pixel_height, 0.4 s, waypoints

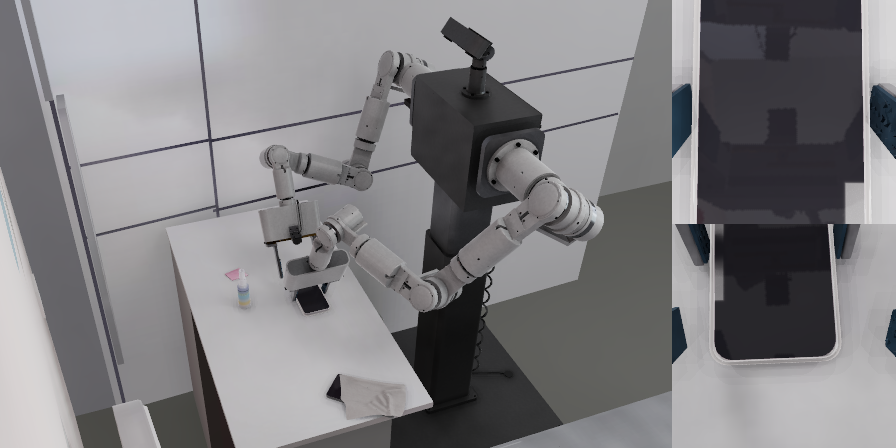R -102 1229 1575, 17 85 -50, -95 0 -31, 93. L -73 1259 1514, -16 89 43, 94 0 35, 78. Camera 1275, 0 56 83, 100 0 0

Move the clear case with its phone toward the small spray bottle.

R301269048499496501501 L309293016499500500460
